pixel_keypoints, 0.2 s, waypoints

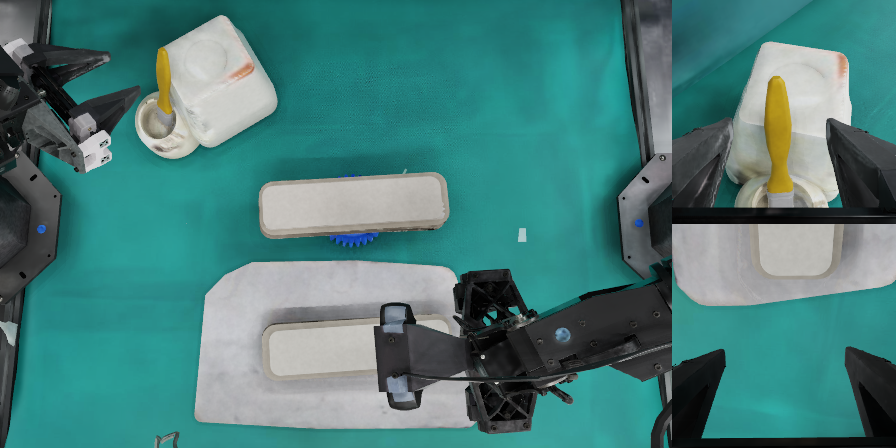R 157 135 654, 2 19 98, -7 -98 19, 65. L -247 -166 665, 68 -54 49, 68 72 -15, 50. Camera 811, 0 -20 -98

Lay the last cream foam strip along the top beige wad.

done
